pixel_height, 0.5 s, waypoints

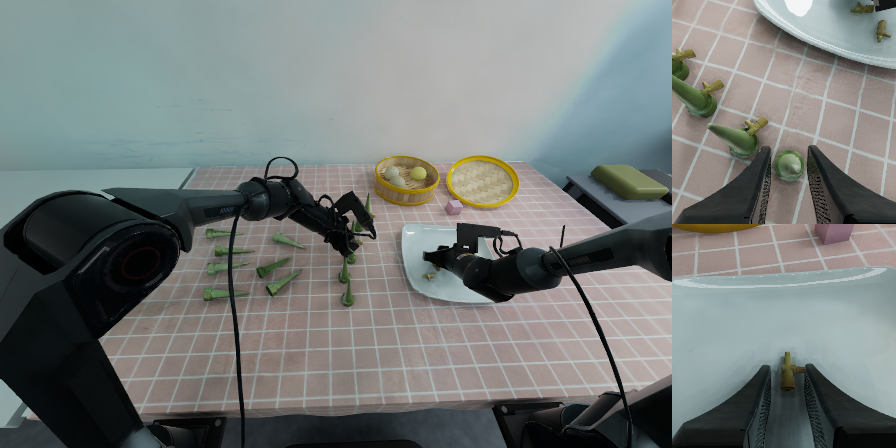R 293 494 364, 14 66 74, 99 -2 -17, 23. L 39 438 359, 57 80 19, 32 -1 -95, 24. Camera 515, 0 72 69, 100 0 0

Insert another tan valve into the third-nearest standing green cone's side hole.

R445253021500501501477 L352242077500499500476
